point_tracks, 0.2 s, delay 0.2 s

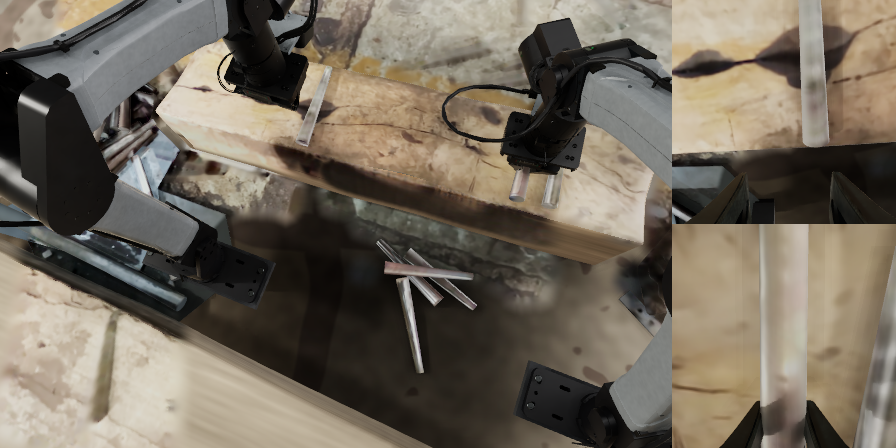R 295 -94 701, 11 26 96, 95 26 -18, 20. L -85 -192 690, 12 20 97, 93 32 -19, 41. Camera 862, -10 -25 -96
0: (552.2, 128.3, 0.586)
1: (512.1, 161.0, 0.705)
2: (538.3, 167.1, 0.698)
10: (258.0, 54.7, 0.573)
11: (299.2, 104.5, 0.684)
12: (263.0, 93.7, 0.696)

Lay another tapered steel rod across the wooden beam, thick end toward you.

0: (546.8, 131.4, 0.603)
1: (503.1, 159.9, 0.724)
2: (538.6, 168.4, 0.714)
10: (271.0, 65.4, 0.570)
11: (310.2, 114.7, 0.680)
12: (274.1, 101.9, 0.692)
